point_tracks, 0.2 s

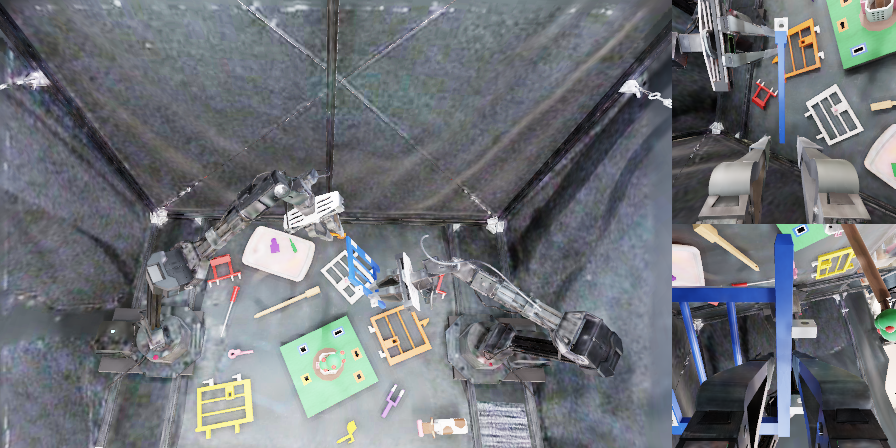R 92 174 1000, -85 37 38, 5 77 -64, 12. L -2 25 965, 53 48 70, -85 36 39, 24. Camera 1249, 3 -44 -90
0: (415.8, 277.4, 0.954)
1: (371.5, 286.8, 1.010)
2: (372.9, 297.8, 0.990)
10: (306.8, 209.3, 0.881)
11: (327.6, 237.3, 0.973)
12: (342.6, 231.1, 0.956)

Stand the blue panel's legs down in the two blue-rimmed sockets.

0: (415.7, 277.4, 0.955)
1: (371.7, 288.8, 1.006)
2: (372.6, 295.7, 0.994)
10: (311.5, 213.0, 0.890)
11: (331.6, 241.1, 0.981)
12: (346.4, 234.9, 0.965)
